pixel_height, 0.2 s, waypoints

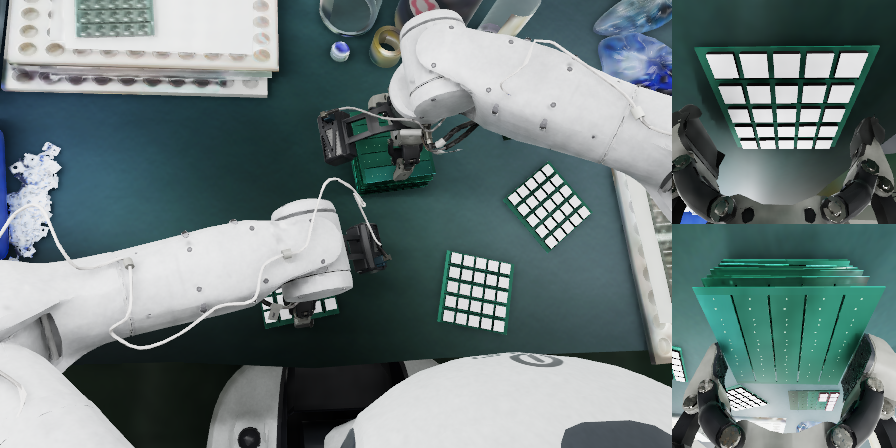R 192 792 316, 0 100 1, -18 -1 98, 109. L 50 849 109, 0 100 -1, 22 0 -98, 120. Camera 859, 13 97 23, 99 -13 0

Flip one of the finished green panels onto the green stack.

R390146057500500500482 L295284002499500500499
